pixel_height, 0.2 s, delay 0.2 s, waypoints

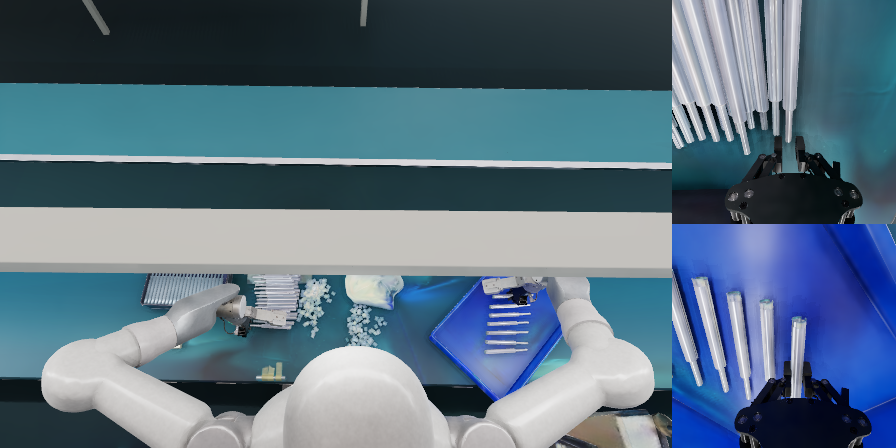R 577 1214 325, -1 100 1, -5 -1 100, 11. L -282 1228 233, 0 100 0, -5 0 -100, 14. Camera 1244, 0 90 43, 100 0 0

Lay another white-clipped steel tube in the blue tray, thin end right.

R510296021499501499513 L251325012500500500499
